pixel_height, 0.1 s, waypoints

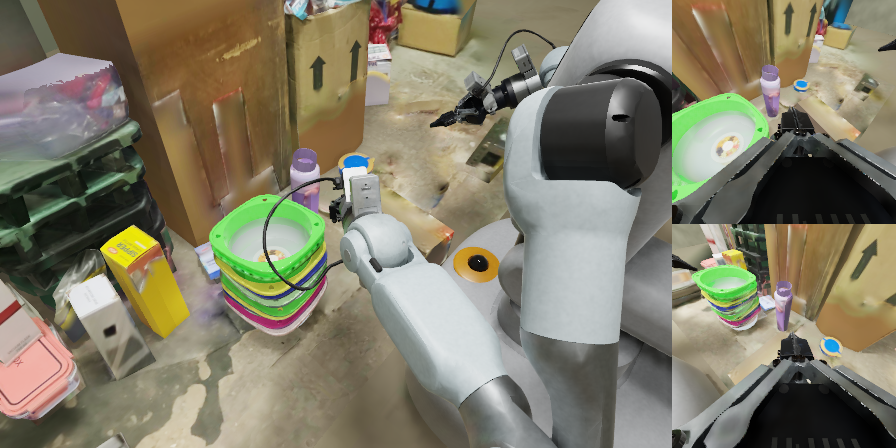R 230 689 932, -87 50 3, 3 -1 100, 0. L 20 688 695, -14 50 85, 99 1 16, 0. Camera 1053, 0 74 67, 100 0 0

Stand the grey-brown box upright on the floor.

R438144314501480487499 L364202325488524499499
